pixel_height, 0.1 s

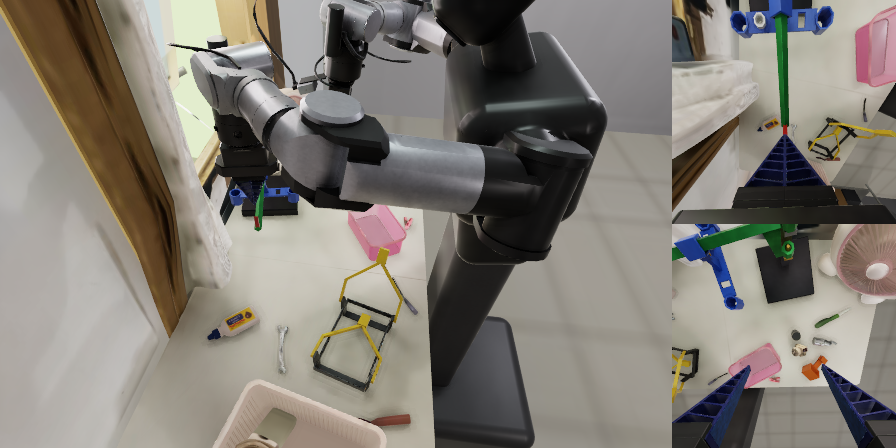R 7 554 891, -15 99 2, 12 0 99, 103. L -169 549 611, 0 100 1, 100 0 10, 0. Camera 828, 1 71 70, 100 -1 0

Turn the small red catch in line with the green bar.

R336131273500500500500 L255203268500500500500
